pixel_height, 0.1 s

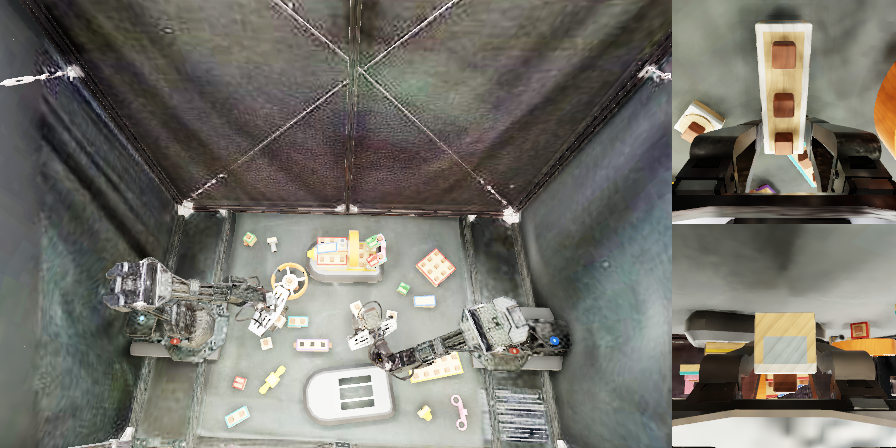R 69 1165 264, -37 51 77, -90 -2 -43, 31. L -184 1206 254, 9 100 -4, 53 -1 85, 31. Camera 1228, 0 90 44, 100 0 0

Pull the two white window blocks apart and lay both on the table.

R371315078498510501470 L278321018500501502469
